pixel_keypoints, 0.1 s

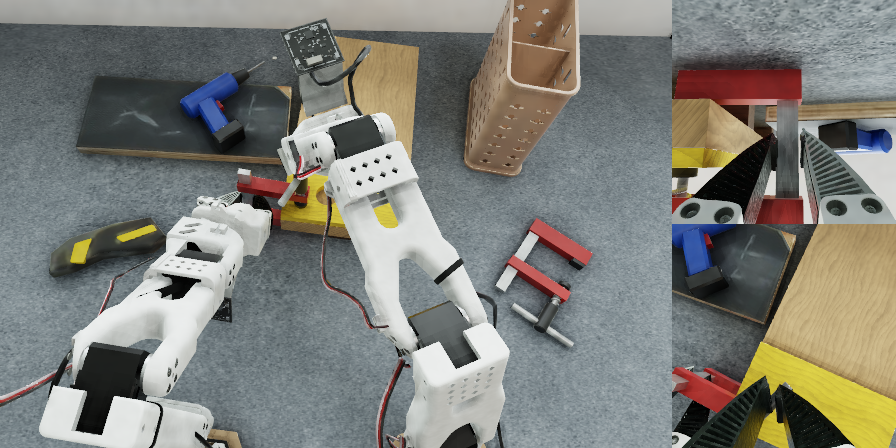R -10 -80 513, -22 -12 97, 92 -35 16, 0. L -103 -25 567, 9 -39 92, -98 -17 2, 11. Camera 560, 5 -42 -91

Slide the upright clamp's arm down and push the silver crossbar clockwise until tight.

R526367480483383486502373486 L367538500394462500413468500
